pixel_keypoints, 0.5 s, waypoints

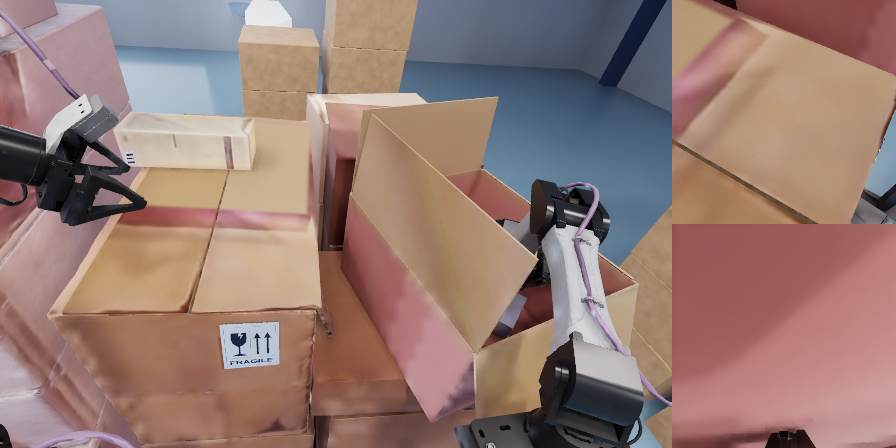R 569 141 885, 95 30 3, 14 -33 -93, 0. L -282 -54 471, 61 18 77, 57 57 -59, 90. Camera 520, 8 -77 -64

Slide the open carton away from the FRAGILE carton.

R691552496734575491739574490 L158399464291478463275417472
